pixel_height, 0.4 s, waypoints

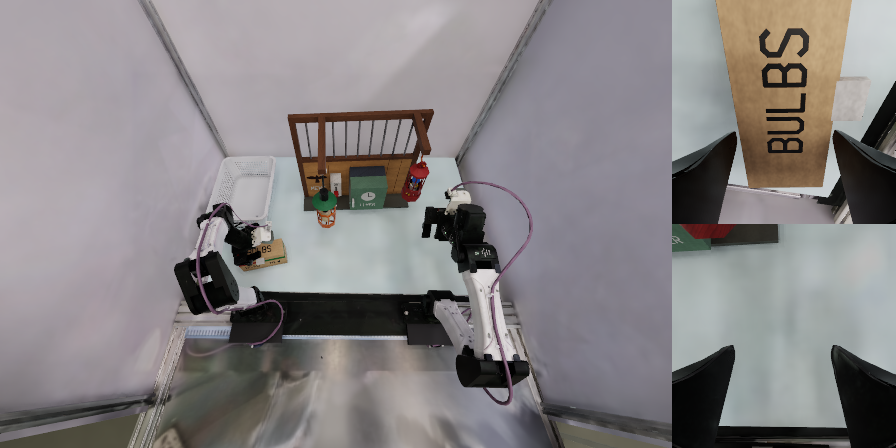R 317 722 413, 1 57 82, 100 0 -1, 81. L -345 873 388, 32 94 8, 21 1 -98, 84. Camera 961, -2 86 50, 100 2 0

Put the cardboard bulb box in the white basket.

R438225239500500500501 L250255066500500503501
